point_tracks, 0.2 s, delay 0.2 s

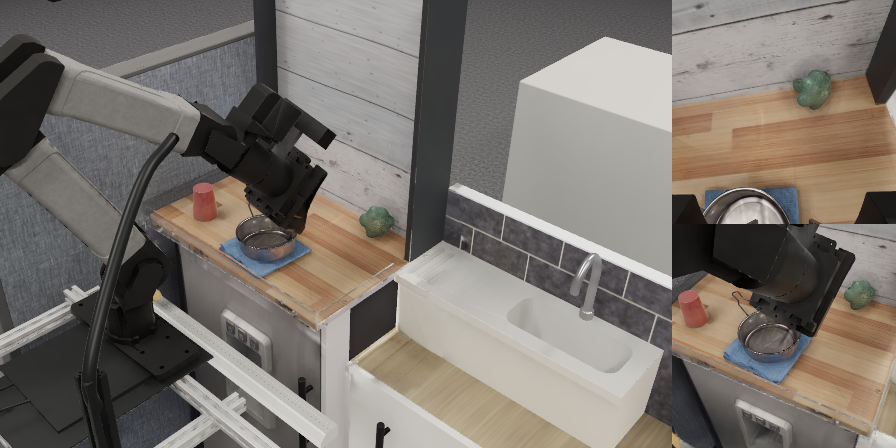R -69 -4 1192, 46 27 85, 66 54 -53, 39. Camera 730, 1 -83 -55
0: (244.7, 196.9, 1.090)
1: (277.0, 210.9, 1.207)
2: (301.9, 232.0, 1.176)

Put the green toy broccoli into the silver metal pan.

0: (297.1, 165.9, 1.117)
1: (327.4, 172.5, 1.237)
2: (365.1, 196.6, 1.188)
